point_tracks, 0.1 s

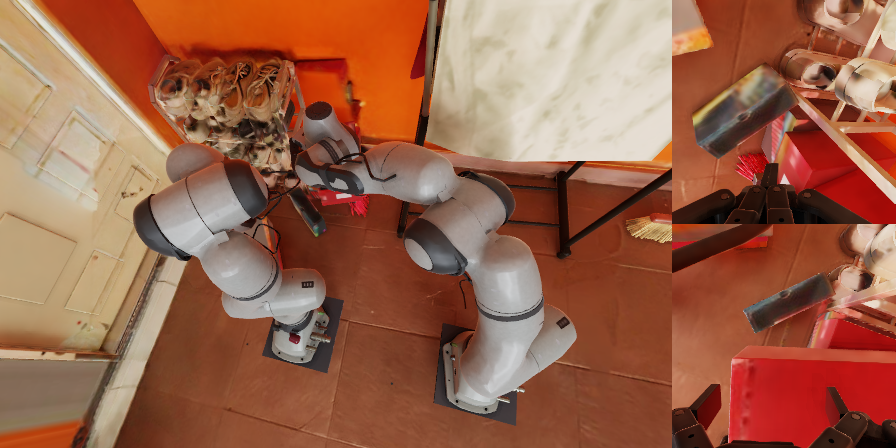R -48 -166 1137, -2 34 94, -13 -93 33, 88. L -239 -116 1213, 47 -9 88, -17 -99 -1, 0. Camera 1326, -12 -41 -91
0: (321.8, 159.0, 1.024)
1: (324.2, 190.7, 1.119)
2: (320.7, 163.6, 1.155)
10: (250.0, 193.7, 1.108)
11: (272.1, 190.7, 1.213)
12: (273.0, 195.9, 1.213)

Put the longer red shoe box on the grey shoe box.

0: (331.4, 150.9, 1.021)
1: (332.0, 183.4, 1.116)
2: (328.5, 156.3, 1.152)
10: (257.4, 186.8, 1.104)
11: (279.4, 183.9, 1.207)
12: (280.3, 189.2, 1.208)
